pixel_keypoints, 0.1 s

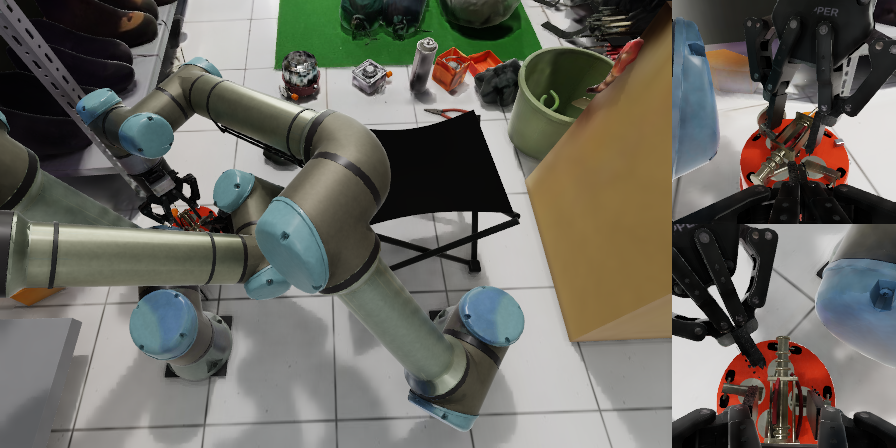R -353 -12 924, 25 67 70, -74 60 -30, 43. L -300 3 924, -79 11 61, 24 -86 46, 0. Camera 928, -2 -48 -88

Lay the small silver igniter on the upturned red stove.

R321431489361478489340498491 L407493500376497500373508500
